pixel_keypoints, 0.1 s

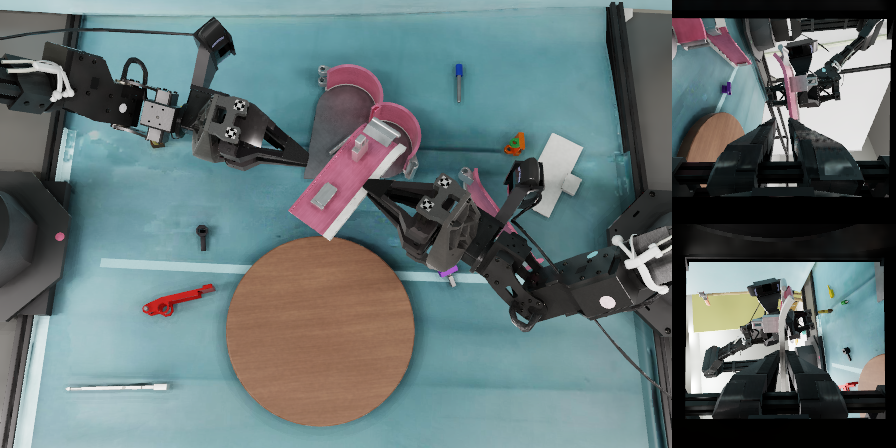R 44 -40 663, -80 -56 24, 4 36 93, 6. L -42 -79 685, 96 27 4, 7 -10 -99, 13. Camera 815, 4 -27 -96

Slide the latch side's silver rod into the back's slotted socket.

R628542500537445501536456493 L367349514464389502466402495
